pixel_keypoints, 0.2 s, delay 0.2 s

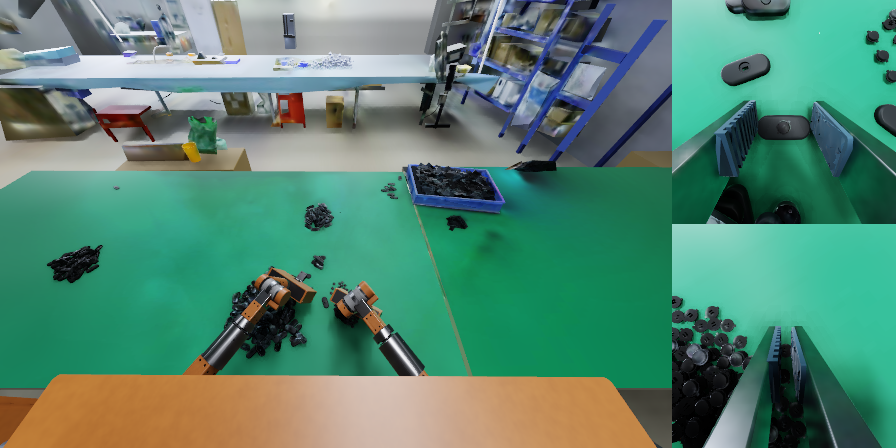R 97 298 848, 26 29 92, 86 37 -35, 7. L -123 245 894, 27 29 92, 83 41 -38, 42. Base. Camera 835, 0 -69 -72

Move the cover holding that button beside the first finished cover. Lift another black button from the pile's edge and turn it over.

R520621495525618493528621498 L455590487474598490465588486 B500500500
